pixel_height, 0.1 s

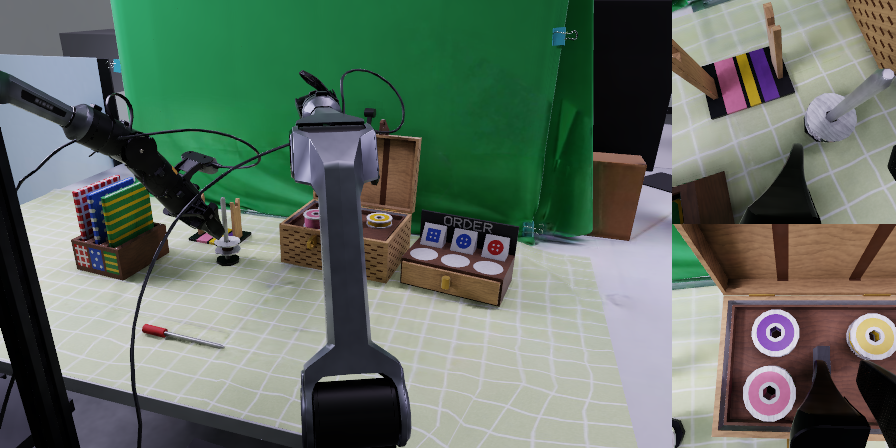R 21 353 960, 21 85 49, 91 1 -41, 27. L -245 400 929, 37 82 43, 75 1 -66, 65. Camera 490, 0 39 92, 100 0 0

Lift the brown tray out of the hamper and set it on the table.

R345197136501499499499 L206226090500500500501
